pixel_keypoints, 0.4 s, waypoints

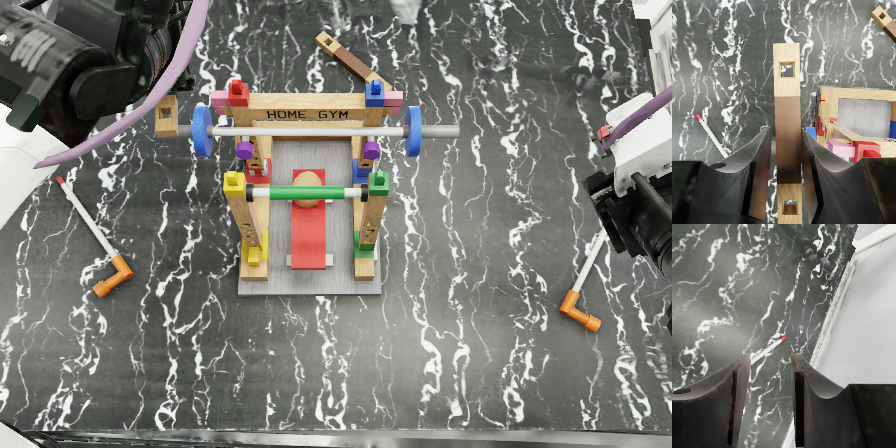R 305 -39 621, -6 -59 81, 83 -48 -29, 32. L -179 -171 612, -9 -47 88, 100 -7 7, 20. Camera 803, 2 -34 -94

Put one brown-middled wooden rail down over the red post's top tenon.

R847553500762464501813425499 L329341414372281427344284432
